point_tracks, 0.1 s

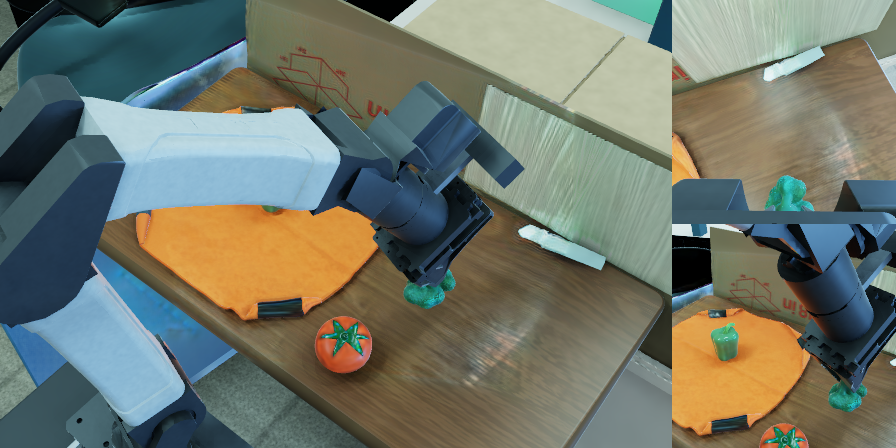R 94 49 850, 51 29 81, 52 65 -55, 20. Camera 759, 0 -64 -77
0: (372.5, 239.9, 0.753)
1: (415.8, 258.2, 0.861)
2: (438.1, 284.4, 0.839)

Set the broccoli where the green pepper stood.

0: (372.4, 256.6, 0.768)
1: (418.5, 281.5, 0.872)
2: (429.4, 294.7, 0.861)
